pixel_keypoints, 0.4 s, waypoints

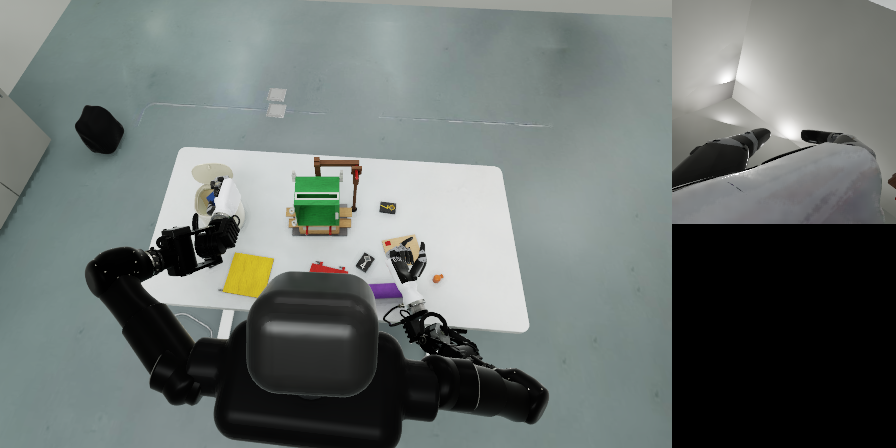R 228 49 1084, 51 -84 17, -75 -33 57, 28, tips -25 135 201, -32 179 214, -39 127 163, -60 130 156, -82 134 150. L -361 -77 1168, -62 -1 78, 56 -70 44, 34, tips 28 110 189, 30 181 200, 37 127 148, 58 132 141, 79 136 135. Camera 1099, -1 -47 -88

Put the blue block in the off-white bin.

R560581500589531498572520502t500500500r500500500 L399462508386458504378471510t500500500
